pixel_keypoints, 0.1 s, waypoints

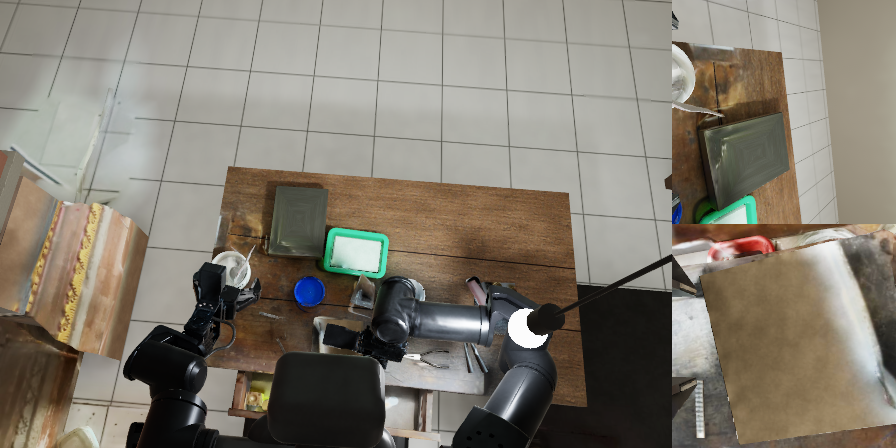R 93 326 1288, -2 35 94, 25 -91 35, 61. L -231 111 1181, 16 -53 83, 97 22 -5, 107. Camera 1348, 1 -36 -93

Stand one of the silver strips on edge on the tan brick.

R542683502534714503541671501
